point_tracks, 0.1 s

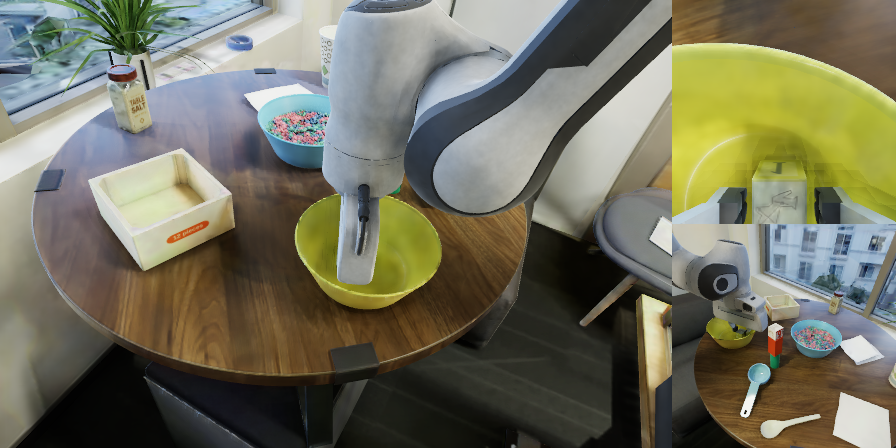R 20 26 534, -8 74 67, 5 -67 74, 39. Camera 410, 9 -74 -67
0: (363.8, 165.6, 0.453)
1: (351.0, 261.5, 0.512)
2: (352.1, 228.7, 0.555)

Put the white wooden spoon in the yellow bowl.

0: (368.6, 142.5, 0.437)
1: (354.8, 244.7, 0.496)
2: (355.7, 211.5, 0.540)
